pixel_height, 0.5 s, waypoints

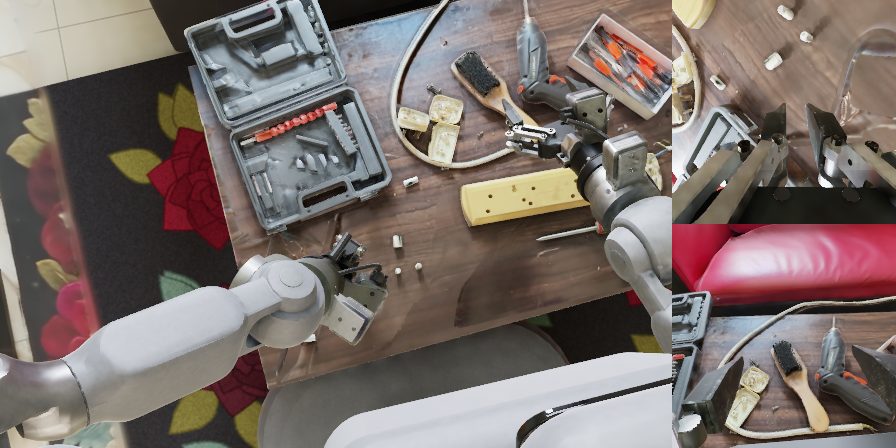R 268 1079 334, -28 59 76, 94 0 35, 88. L 38 1210 130, 34 90 29, -46 43 -78, 18. Camera 1274, 0 99 14, 100 0 0

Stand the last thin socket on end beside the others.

L347248064515544549499
